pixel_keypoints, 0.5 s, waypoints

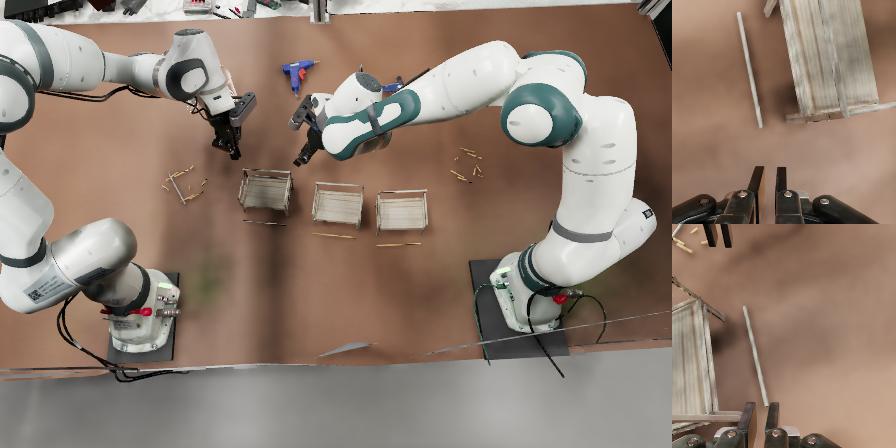R -107 -186 1198, -52 40 76, 33 -72 61, 11. L -295 -204 1200, 13 71 70, -28 70 -66, 11. Camera 1145, 0 -34 -94

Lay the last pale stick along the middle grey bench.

R490360427477401451488393448 L319344506339399509346393498
